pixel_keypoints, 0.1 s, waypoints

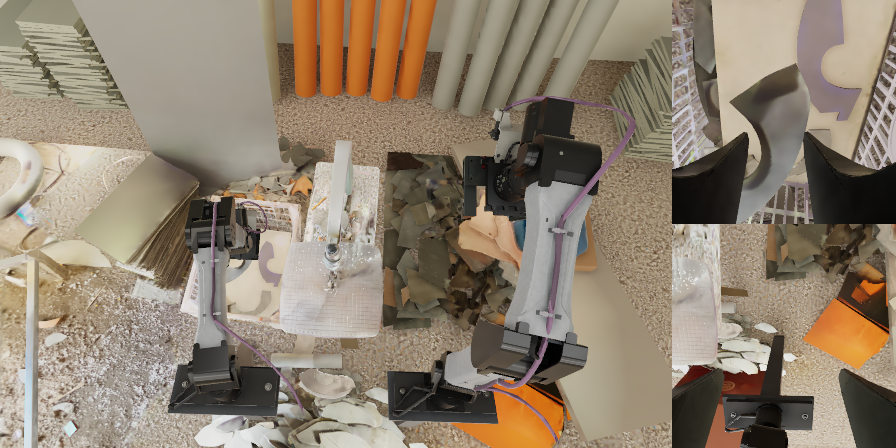R 281 -22 736, -2 8 100, 100 4 2, 87. L -297 101 1330, -8 5 100, 100 6 8, 41. Camera 1436, 1 -50 -86

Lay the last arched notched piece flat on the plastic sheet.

R682470500622481500680484500 L406543540413539535406539537
